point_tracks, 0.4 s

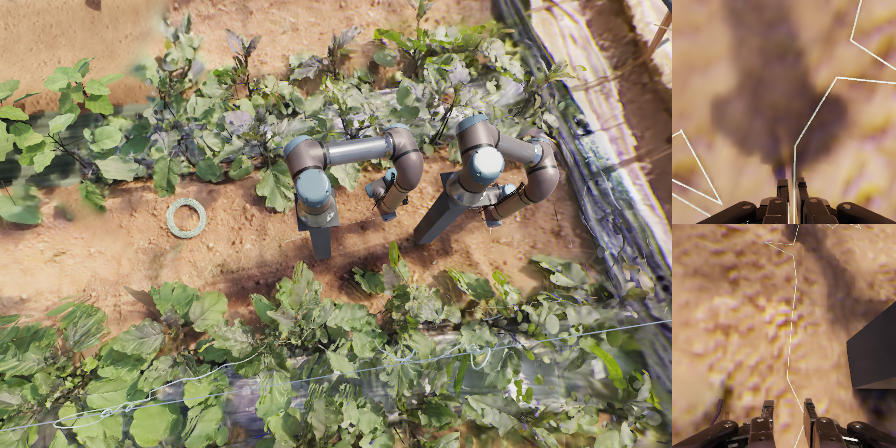R 399 -139 1982, 38 32 87, 13 91 -40, 27. L 905 -114 2131, -2 20 98, -45 -88 17, 9. Camera 2102, 0 -30 -95
0: (401.4, 191.0, 1.878)
1: (405.2, 195.9, 1.991)
2: (406.9, 203.1, 1.972)
10: (492.8, 200.1, 2.013)
11: (482.5, 203.3, 2.133)
12: (485.0, 207.4, 2.129)

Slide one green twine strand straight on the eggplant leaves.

0: (401.4, 190.9, 1.878)
1: (405.2, 196.0, 1.991)
2: (406.9, 203.1, 1.973)
10: (492.2, 200.2, 2.019)
11: (481.9, 203.3, 2.139)
12: (484.4, 207.4, 2.134)
